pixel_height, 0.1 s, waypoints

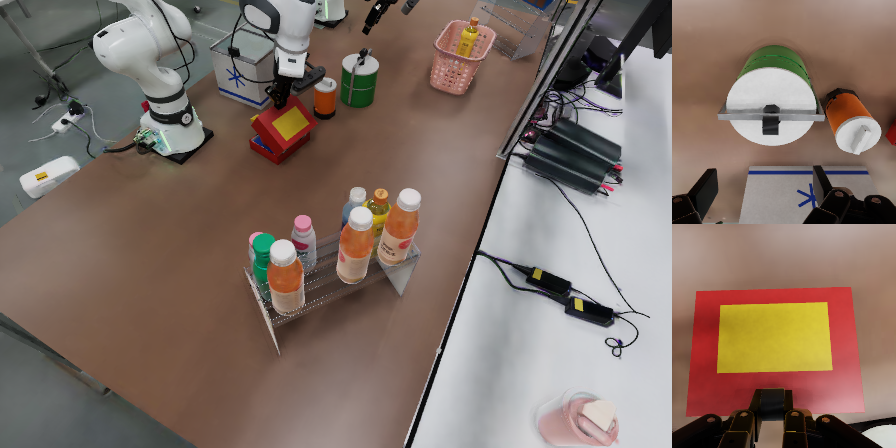R -134 702 966, -21 96 16, -62 -1 -78, 19. L 146 598 1253, -33 93 18, -43 2 -90, 80. Camera 877, 4 81 59, 100 -5 0

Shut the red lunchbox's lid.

R273100175498500496481 L370027279501500501499
